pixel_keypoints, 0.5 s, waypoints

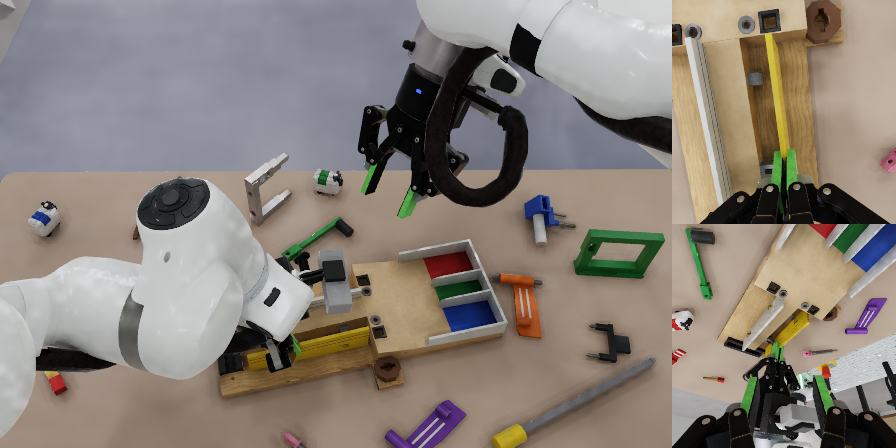R 65 -33 808, -33 83 46, 74 52 -41, 53. L -63 165 870, 24 54 80, 23 77 -59, 5. Camera 836, 0 -62 -79

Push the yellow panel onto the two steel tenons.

R590329500528435502577483499 L426620504458688505455670501
